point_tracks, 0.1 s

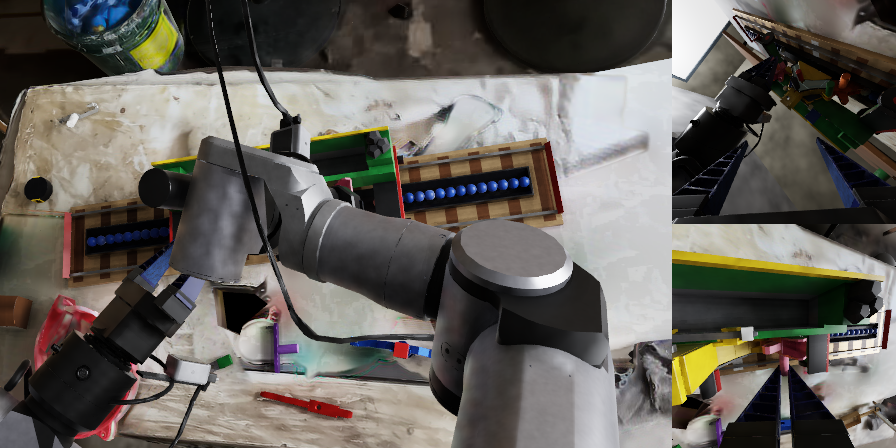R 10 -3 827, 37 -2 93, 91 -19 -36, 11. L -157 22 743, 62 -72 31, -52 -8 85, 102. Camera 855, -17 -26 -95
0: (305.5, 223.4, 0.716)
1: (332.6, 223.9, 0.833)
2: (354.9, 219.3, 0.821)
10: (125.9, 322.6, 0.705)
11: (183.7, 238.0, 0.795)
12: (220.0, 249.3, 0.691)

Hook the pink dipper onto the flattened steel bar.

0: (305.5, 223.4, 0.716)
1: (336.6, 223.1, 0.831)
2: (350.8, 220.2, 0.823)
10: (125.7, 322.4, 0.705)
11: (183.6, 237.9, 0.795)
12: (220.1, 249.4, 0.691)
